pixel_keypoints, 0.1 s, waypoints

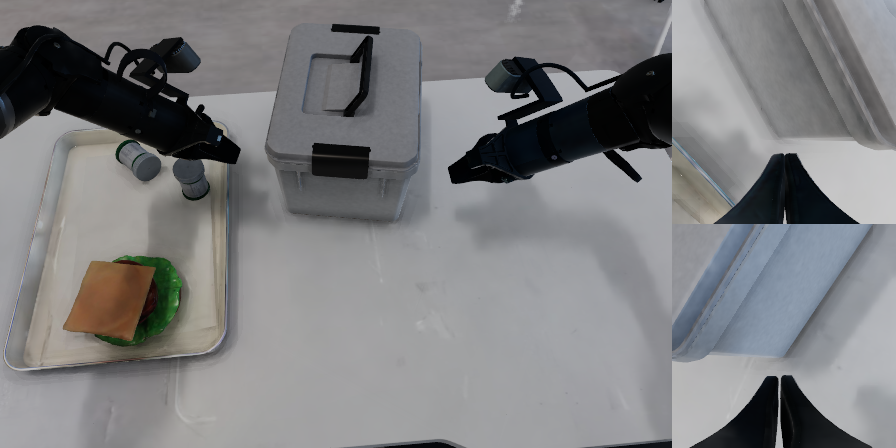R 151 -63 628, -62 21 75, 74 -14 66, 0. L -132 -88 639, 65 25 72, 70 19 -69, 0. Camera 609, 0 -53 -85

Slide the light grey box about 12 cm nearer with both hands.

R719372500620423501630420501 L305333501400394500391391500
